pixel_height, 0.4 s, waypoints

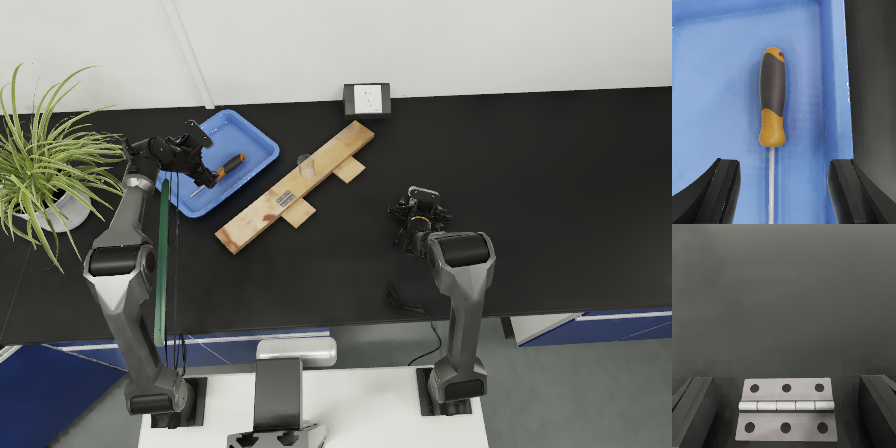R 231 955 572, 17 50 85, 98 1 -21, 66. L -337 839 614, 21 85 49, 70 22 -68, 46. Camera 968, 0 88 47, 100 0 0

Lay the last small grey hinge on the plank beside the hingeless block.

R419203011499500500475 L205167128500500501501
